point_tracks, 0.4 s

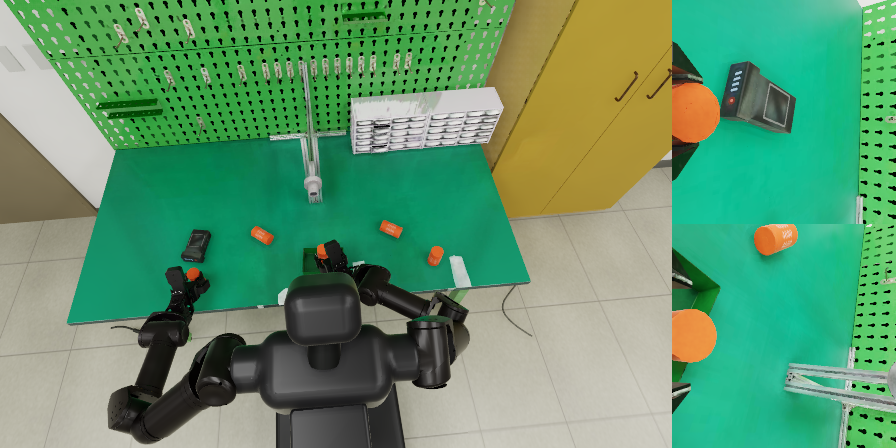R -40 111 1457, -36 -40 84, 90 -38 21, 70. L -533 196 1433, -14 -45 88, 98 -18 7, 47. Camera 1394, -3 -52 -85
0: (337.0, 268.7, 1.356)
1: (314.8, 257.7, 1.447)
2: (336.1, 248.4, 1.466)
10: (187.6, 296.1, 1.327)
11: (202.9, 274.6, 1.435)
12: (185.0, 277.9, 1.430)

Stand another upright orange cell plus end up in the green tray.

0: (353.7, 276.8, 1.322)
1: (329.8, 265.0, 1.413)
2: (351.5, 255.4, 1.432)
10: (200.8, 288.1, 1.291)
11: (218.7, 267.6, 1.396)
12: (205.2, 267.6, 1.397)
